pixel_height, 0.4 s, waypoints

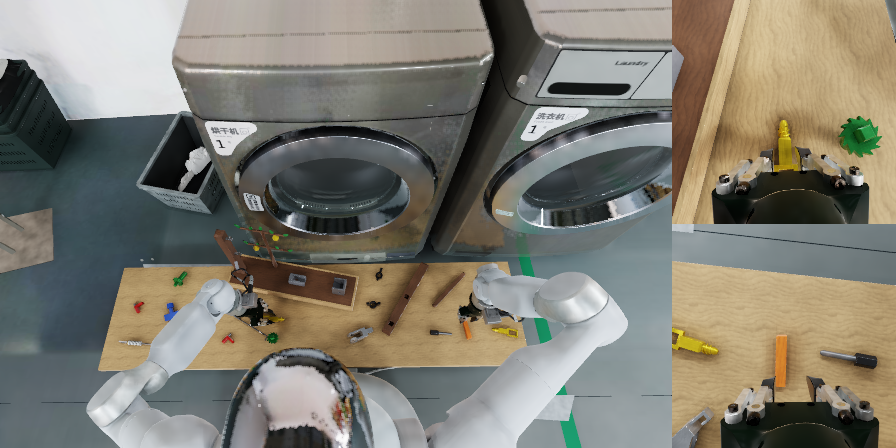R 406 1322 335, 1 100 -7, -99 0 -13, 34. L -246 1369 358, 40 92 2, 1 2 -100, 24. Camera 1491, -2 88 47, 100 2 0

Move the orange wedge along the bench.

R468322164500504500501 L274319122500500500501
